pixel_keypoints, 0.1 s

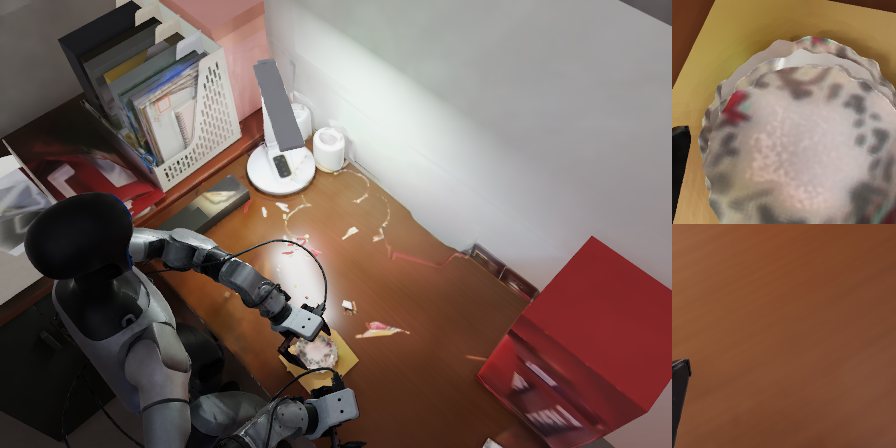R 35 353 1020, 75 21 63, 21 83 -52, 81. L -43 260 1171, 59 70 39, -54 71 -45, 81. Camera 1154, 0 -55 -84

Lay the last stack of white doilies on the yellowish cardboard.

R468791500513747501526836499 L439614464461705463491640468
